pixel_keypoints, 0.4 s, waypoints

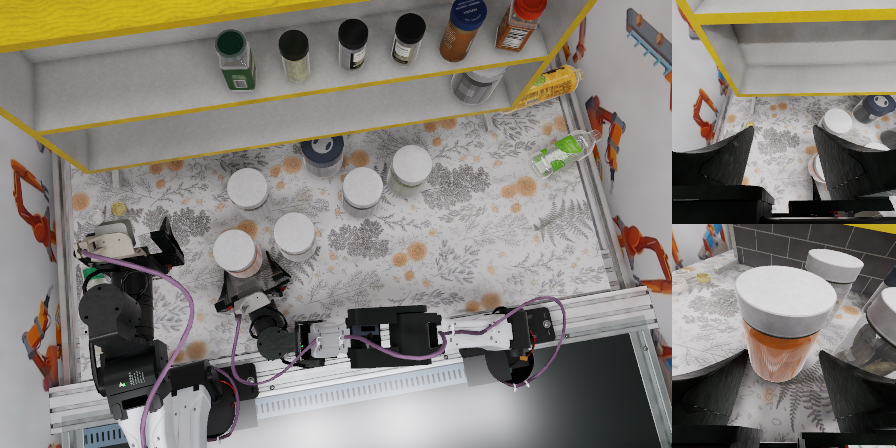R -183 86 1096, -42 -89 18, 90 -43 -1, 91. L -315 4 856, -17 -90 41, 99 -16 5, 78. Camera 1130, 0 -22 -98

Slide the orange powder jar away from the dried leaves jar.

R435640506386581508435543505 L307610501336497502278511502
